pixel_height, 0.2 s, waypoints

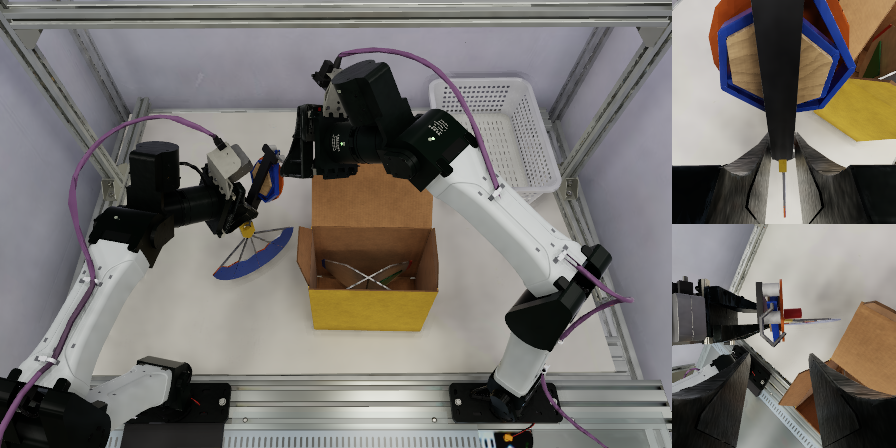R -61 585 454, -70 55 45, 71 52 46, 52. L -156 697 453, 71 47 52, 58 1 -81, 18. Camera 954, -1 86 51, 100 1 0

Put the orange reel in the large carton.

R288167362502498500501 L250207257500500500482
